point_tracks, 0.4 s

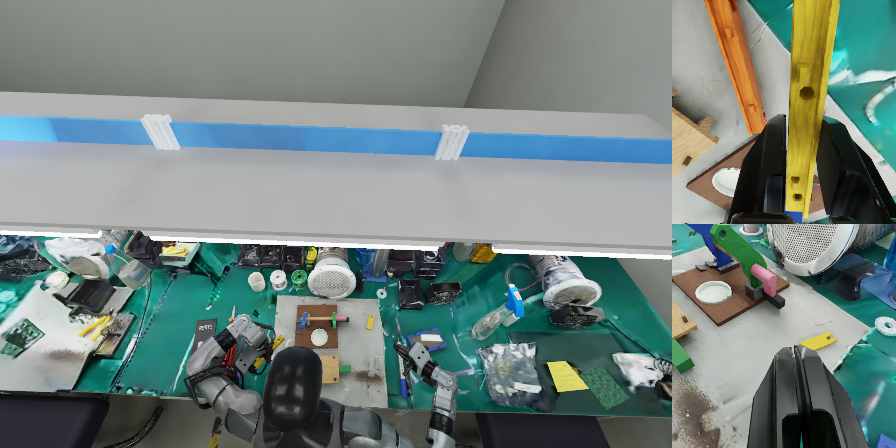R 199 402 881, -67 -28 69, 69 -57 44, 0. L -233 440 929, 3 63 78, -76 -49 43, 15. Camera 1090, 2 -64 -76
0: (430.3, 371.0, 0.799)
1: (395.0, 349.3, 0.877)
2: (398.6, 344.6, 0.886)
10: (259.7, 341.8, 0.835)
11: (265.0, 348.4, 0.936)
12: (271.6, 355.5, 0.921)

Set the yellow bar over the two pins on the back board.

0: (430.6, 373.8, 0.800)
1: (395.0, 352.7, 0.877)
2: (398.5, 348.0, 0.886)
10: (282.6, 334.1, 0.836)
11: (283.9, 342.3, 0.933)
12: (285.5, 348.1, 0.922)
